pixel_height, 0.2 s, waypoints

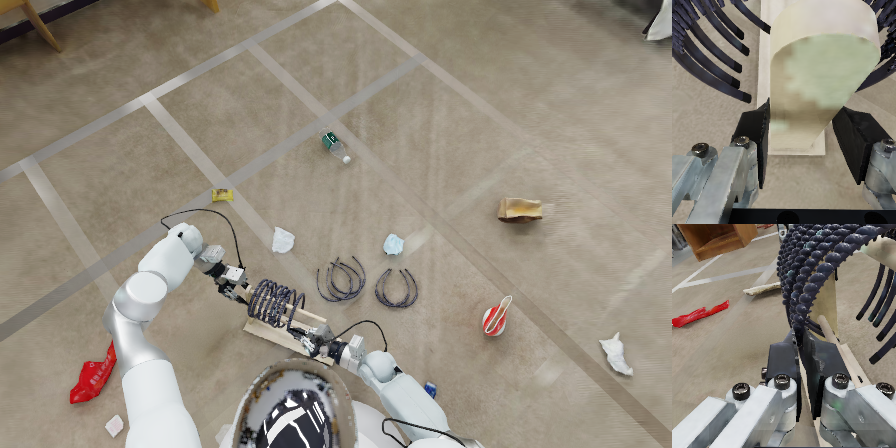R -114 1309 301, -89 20 42, 46 32 83, 5. L -248 1347 407, 55 76 -35, -37 -16 -92, 38. Camera 1510, 2 89 45, 100 -2 0

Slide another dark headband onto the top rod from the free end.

R287329199500500500495 L251299164500500500462
